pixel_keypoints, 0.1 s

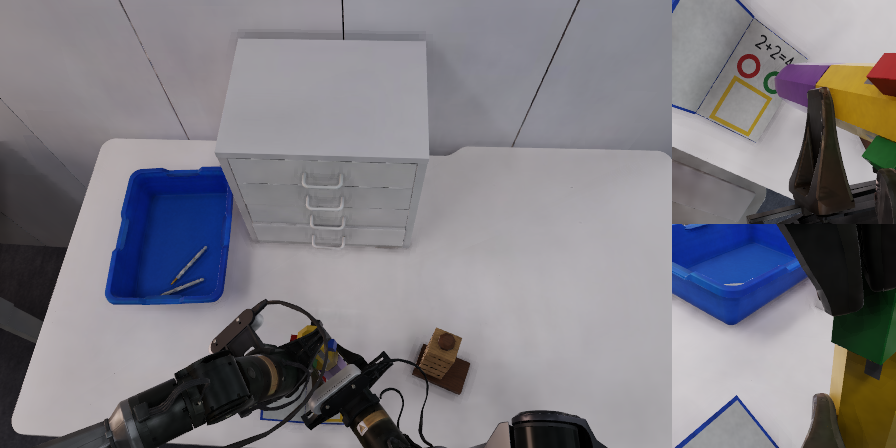R -19 222 837, -52 -54 66, 80 -58 15, 44. L -48 214 749, 35 17 92, 71 -69 -14, 0. Camera 1014, -4 -46 -89

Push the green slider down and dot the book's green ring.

R526781490480700490490689483 L432729515474712514464725513
